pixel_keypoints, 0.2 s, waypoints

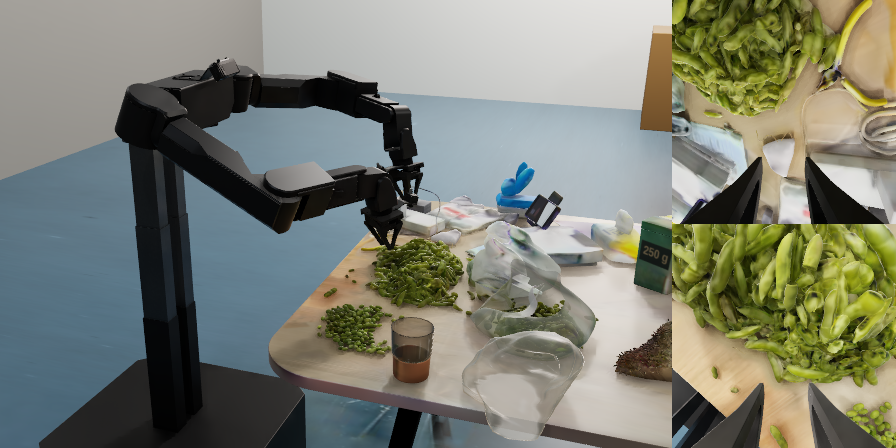R 126 48 1932, 17 88 44, 50 31 -81, 33. L 203 -76 2154, 19 97 16, -63 -1 77, 32. Camera 818, 0 -94 -34

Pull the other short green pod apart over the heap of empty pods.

R530465493528525493544537492 L565396500565460501580459498
